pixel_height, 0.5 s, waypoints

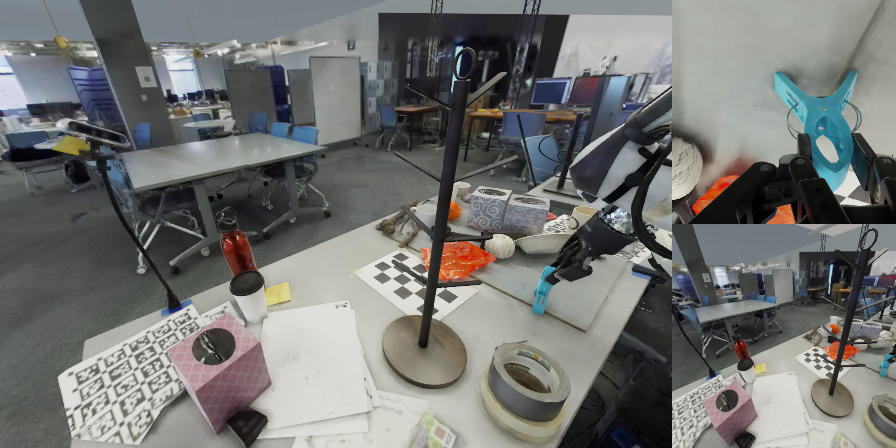R 479 415 506, -26 92 29, -58 9 -81, 32. Camera 517, -2 46 89, 100 5 0

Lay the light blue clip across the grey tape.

R556266129495503499468
